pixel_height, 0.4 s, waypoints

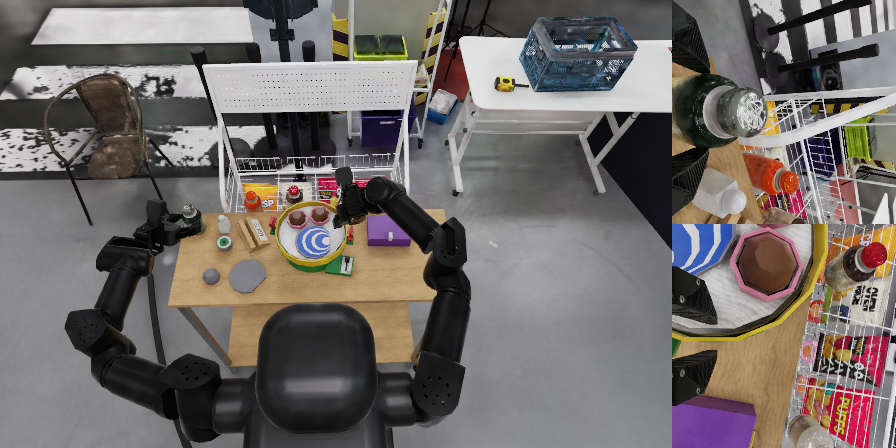R 40 1154 752, -9 94 33, 97 0 25, 26. L -491 1189 794, 27 57 77, 94 0 -33, 67. Camera 1361, 1 84 55, 100 -1 0

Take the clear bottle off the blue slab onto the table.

R345224206500500500474 L192219172500500500520
